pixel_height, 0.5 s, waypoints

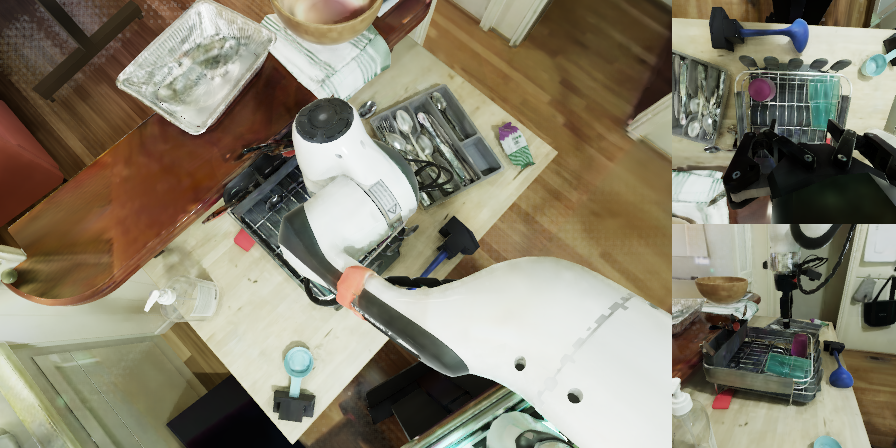R 7 685 193, 7 100 -7, -68 0 -73, 84. Camera 915, 0 97 26, 100 0 0

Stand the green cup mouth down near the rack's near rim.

R300229213483498482499
